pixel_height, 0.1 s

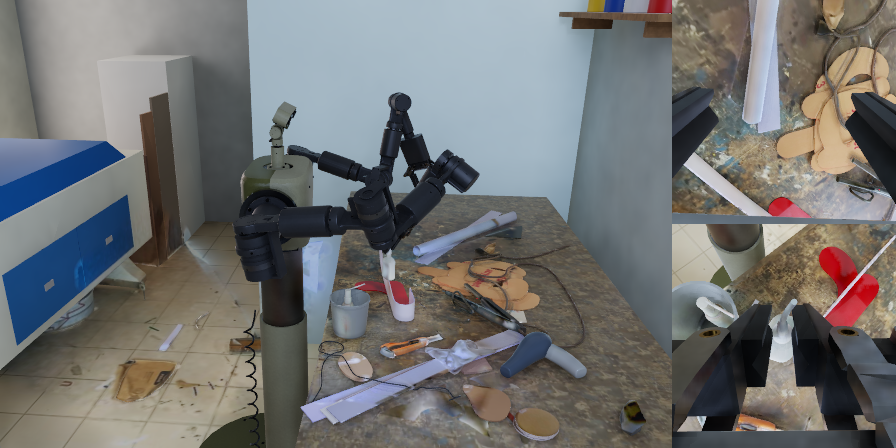R 152 640 1569, -34 84 42, 71 -6 70, 13. L 344 624 2115, 38 92 -2, 72 -31 -62, 78. Base. Camera 887, 0 34 94, 100 0 0

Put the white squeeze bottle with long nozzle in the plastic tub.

R362243274499458499494 L428187263500500500500 B500500500
